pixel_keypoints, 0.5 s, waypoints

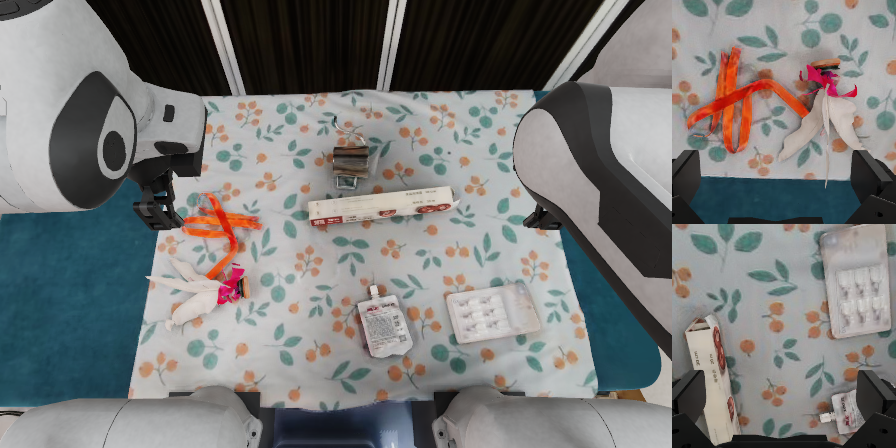R 281 -44 603, -2 38 92, -1 92 -38, 85. L -229 -44 599, 2 38 93, 2 93 -38, 85. Camera 839, 0 -37 -93

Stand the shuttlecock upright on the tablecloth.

L263463637316544612323490591
